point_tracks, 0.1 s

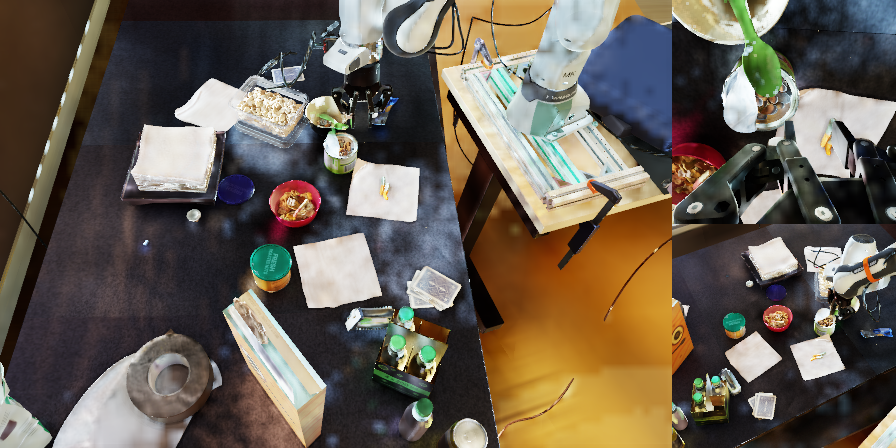R 59 -241 1204, 2 68 73, 100 -5 2, 36. Camera 1016, 1 -54 -84
0: (362.2, 76.1, 1.116)
1: (349.4, 122.1, 1.204)
2: (373.0, 121.0, 1.205)

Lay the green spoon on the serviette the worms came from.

0: (350.2, 62.1, 1.138)
1: (340.4, 111.3, 1.218)
2: (363.7, 108.4, 1.221)
